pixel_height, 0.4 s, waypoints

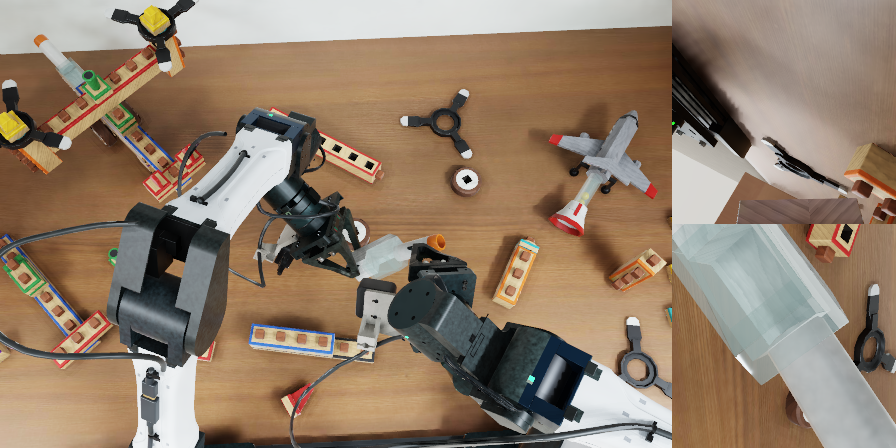R 102 684 198, -17 69 70, 4 -71 71, 58. L 19 770 245, 62 62 -48, 17 49 86, 32. Camera 893, -1 93 36, 100 1 0

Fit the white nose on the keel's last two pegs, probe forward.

R391286216514461438500 L355262123497499499468
